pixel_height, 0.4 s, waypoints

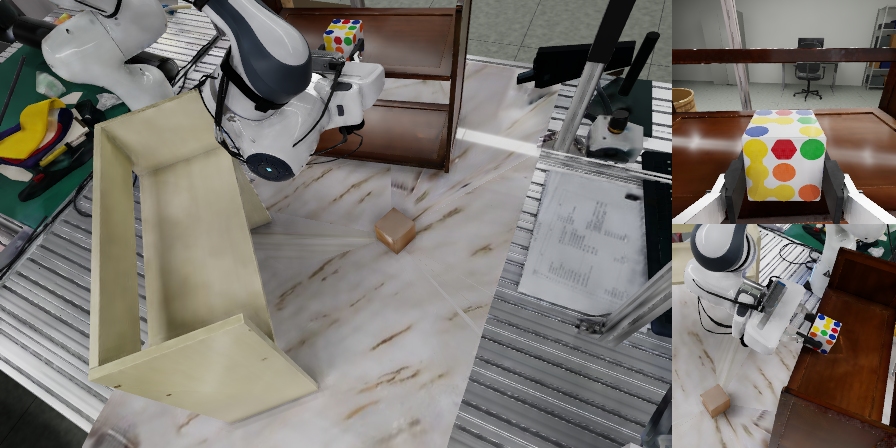R -67 465 682, 33 11 94, 94 0 -33, 55. Camera 771, -15 84 53, 98 18 0

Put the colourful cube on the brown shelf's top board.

R340037313511495496460
